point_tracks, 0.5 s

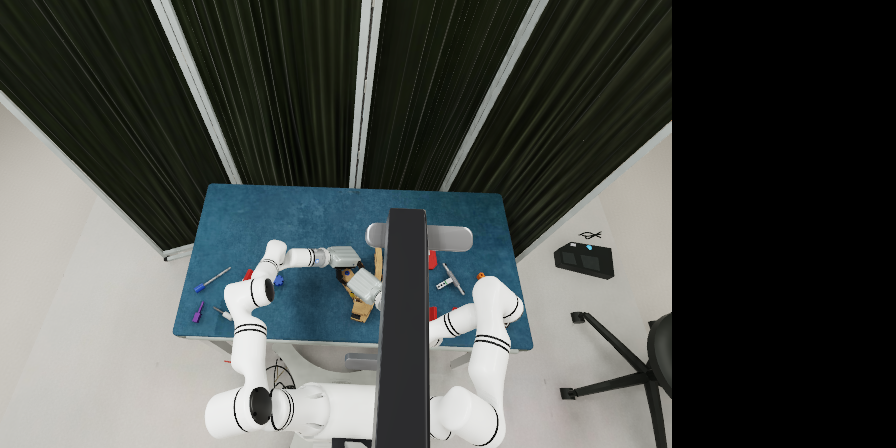R 79 233 1197, -3 49 87, -75 -59 31, 41, tips -10 71 133, -8 133 140, -15 90 84, -33 89 79, -52 94 76. L 52 190 1244, 22 84 49, 86 -41 31, 36, tips -7 64 136, -5 122 143, 5 84 86, 23 85 82, 42 91 79. Camera 1268, 1 -48 -88
0: (363.5, 281.8, 1.093)
1: (367.2, 300.8, 1.188)
2: (353.0, 288.7, 1.206)
3: (-0.010, 0.071, 0.133)
4: (-0.008, 0.133, 0.140)
5: (-0.015, 0.090, 0.084)
6: (-0.033, 0.089, 0.079)
7: (-0.052, 0.094, 0.076)
10: (343.9, 251.3, 1.185)
11: (358.1, 275.8, 1.253)
12: (344.4, 283.2, 1.236)
13: (-0.007, 0.064, 0.136)
14: (-0.005, 0.122, 0.143)
15: (0.005, 0.084, 0.086)
16: (0.023, 0.085, 0.082)
17: (0.042, 0.091, 0.079)

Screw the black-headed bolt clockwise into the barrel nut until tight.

0: (364.1, 280.6, 1.090)
1: (371.2, 295.9, 1.191)
2: (351.3, 289.9, 1.200)
3: (-0.010, 0.072, 0.133)
10: (343.9, 251.3, 1.186)
11: (353.8, 278.2, 1.248)
12: (348.9, 280.9, 1.241)
15: (0.006, 0.084, 0.087)
